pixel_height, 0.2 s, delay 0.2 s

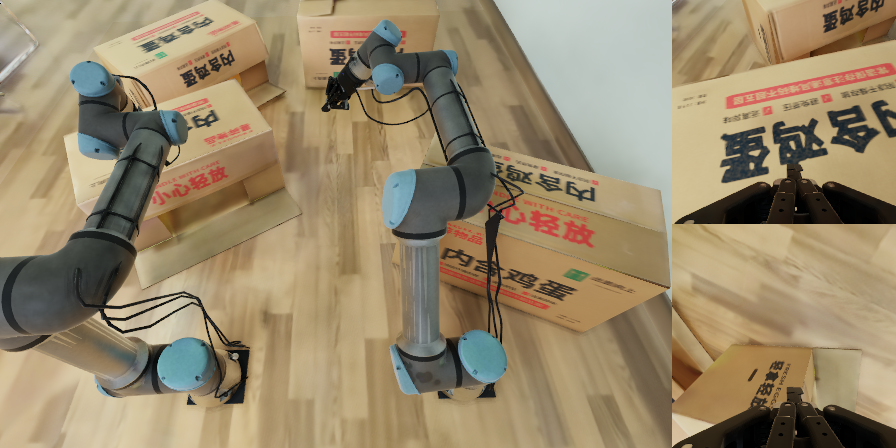R -49 717 943, -59 81 5, 33 30 -90, 0. L -598 676 786, -24 86 44, 94 9 33, 0. Camera 1060, -2 83 56, 100 2 0

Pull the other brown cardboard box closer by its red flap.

R326108342500500500499 L161098384501490490501
